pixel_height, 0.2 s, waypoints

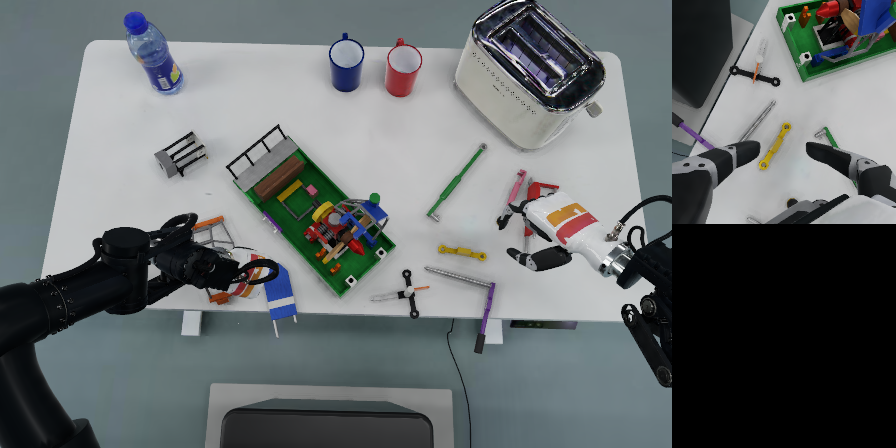R 271 799 219, -55 84 0, -34 -22 91, 32, tips -8 105 205, -9 160 209, -16 119 145, -37 123 145, -55 128 144. L -202 926 182, -59 78 22, 78 61 -8, 29, tips -16 119 185, -11 177 185, 1 134 131, 21 141 129, 39 150 128. Camera 1023, 0 96 29, 100 0 0

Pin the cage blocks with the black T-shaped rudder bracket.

R506238224500500500505t500501500i500499500m500500500 L224277095500500501506t500500500i500500500
